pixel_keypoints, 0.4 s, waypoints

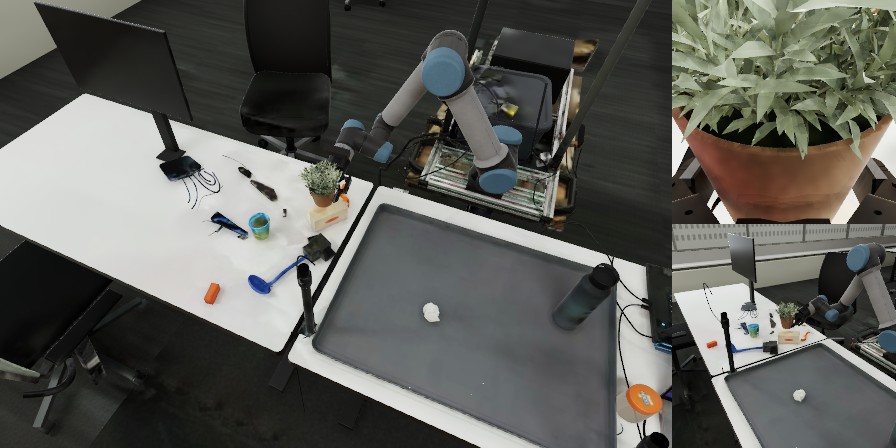R -43 -95 1414, -37 88 -29, -92 -31 25, 75. Camera 1138, 0 -64 -77

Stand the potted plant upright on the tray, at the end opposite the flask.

R536448456540499457524497444
